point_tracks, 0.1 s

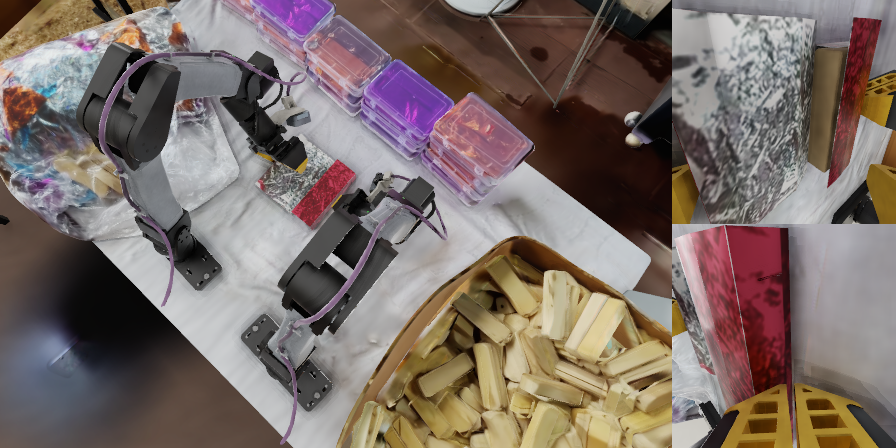R 7 -37 918, -58 -25 77, 52 61 59, 0. L -102 -132 914, 50 61 61, 58 29 -77, 92. Camera 893, 0 -26 -96
0: (375.7, 220.7, 0.825)
1: (337.0, 204.1, 0.912)
2: (341.8, 209.9, 0.924)
10: (254.0, 120.5, 0.840)
11: (302.1, 167.7, 0.871)
12: (276.5, 158.3, 0.957)

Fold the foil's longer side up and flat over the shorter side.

10: (252.5, 115.4, 0.814)
11: (302.3, 164.2, 0.843)
12: (275.8, 155.2, 0.930)
